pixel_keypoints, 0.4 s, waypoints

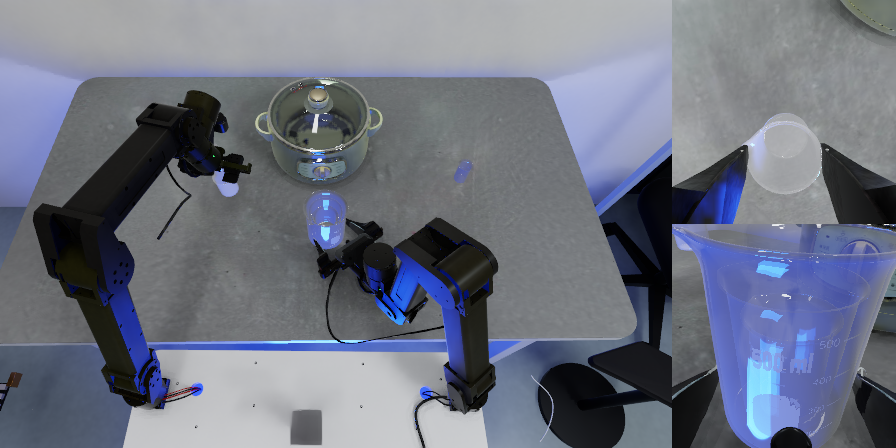R -10 19 923, -60 -57 57, 79 -53 30, 86. L -251 -109 884, 6 21 98, 97 21 -11, 47. Camera 859, 1 -48 -87

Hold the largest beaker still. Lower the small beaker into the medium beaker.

R529561500479530502513496499 L414412393450444403428425412
